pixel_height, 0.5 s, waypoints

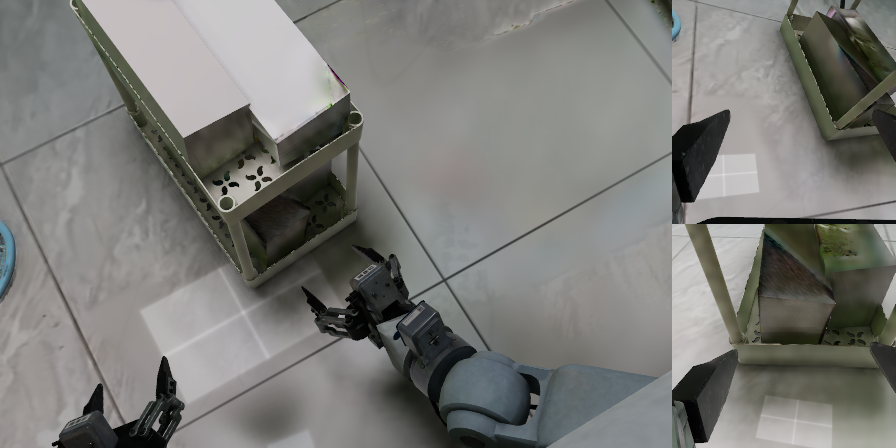R -9 1048 316, -57 50 65, 76 0 65, 86. L -235 967 164, -9 47 88, 88 -37 29, 89. Camera 1185, 0 94 34, 100 0 0

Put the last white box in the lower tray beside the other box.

done
